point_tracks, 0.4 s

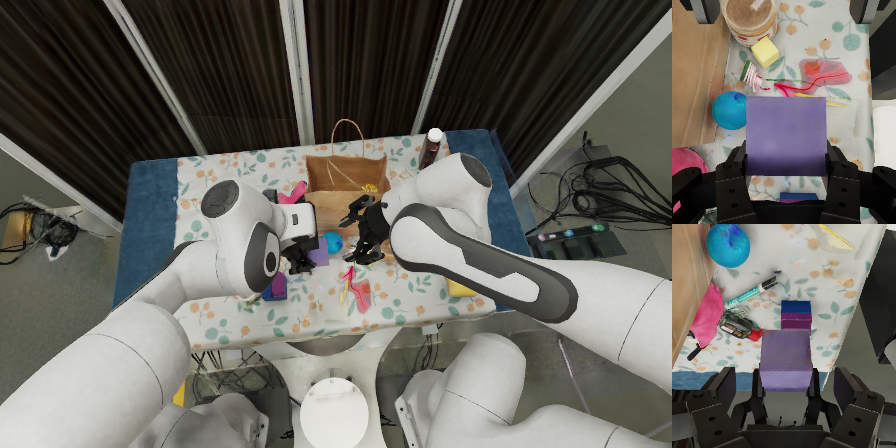R 23 36 825, -60 37 71, 11 92 -39, 70. L -62 65 868, 35 32 88, 12 92 -38, 45. Camera 1045, -2 -39 -92
0: (384.7, 219.7, 0.741)
1: (344.0, 221.7, 0.843)
2: (349.0, 260.2, 0.808)
10: (283.9, 237.4, 0.762)
11: (310.1, 266.2, 0.855)
12: (307.6, 239.3, 0.880)

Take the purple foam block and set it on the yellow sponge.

0: (368.0, 228.9, 0.775)
1: (331.2, 229.8, 0.878)
2: (335.5, 267.1, 0.843)
10: (283.9, 237.4, 0.762)
11: (309.8, 263.1, 0.858)
12: (307.9, 242.3, 0.877)
